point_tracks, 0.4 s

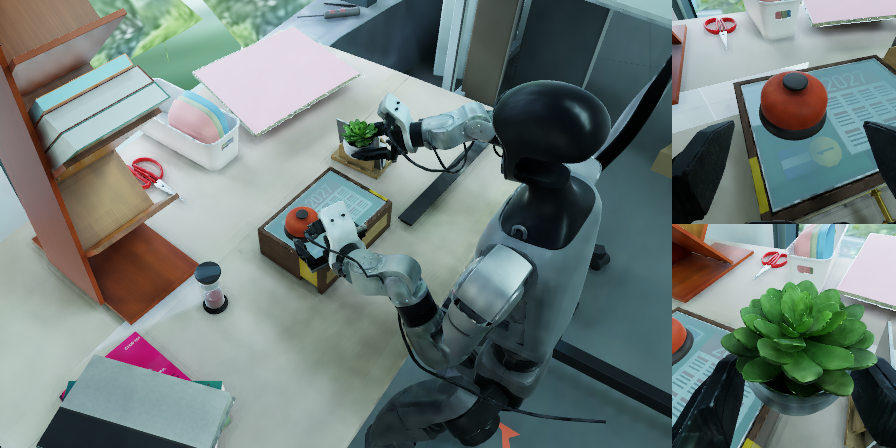R 47 -155 1256, -91 7 40, 22 -74 64, 62. L -31 11 1155, -49 -38 78, 85 -40 34, 84. Camera 1012, 0 -65 -76
0: (420.3, 135.9, 1.208)
1: (356.2, 158.1, 1.229)
2: (364.5, 130.2, 1.282)
10: (353.1, 258.6, 1.061)
11: (343.2, 218.3, 1.172)
12: (293.1, 242.0, 1.137)

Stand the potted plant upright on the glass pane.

0: (401.7, 168.5, 1.202)
1: (340.2, 187.8, 1.228)
2: (342.3, 172.5, 1.255)
10: (353.2, 258.6, 1.061)
11: (343.3, 218.2, 1.172)
12: (293.1, 242.0, 1.137)
